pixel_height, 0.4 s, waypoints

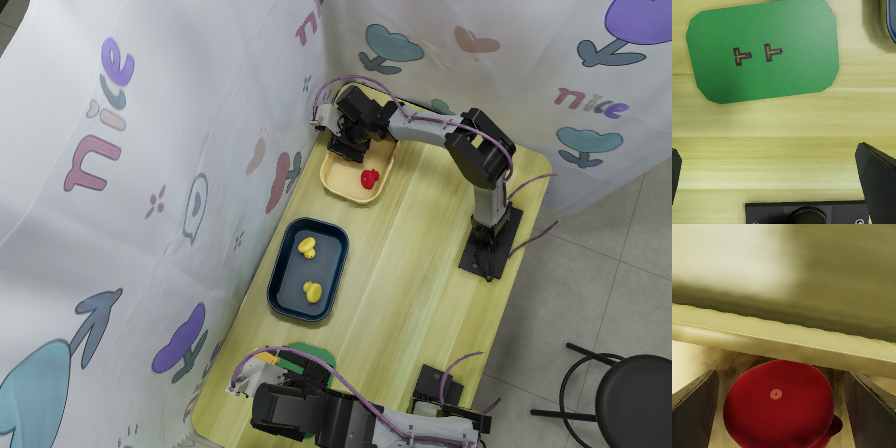R 28 1327 526, -50 86 10, 22 1 98, 63. L -78 1035 -66, -46 87 18, 38 1 92, 87. Camera 1348, 0 97 23, 100 0 0

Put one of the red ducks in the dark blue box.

R348147020500499500469 L295392313
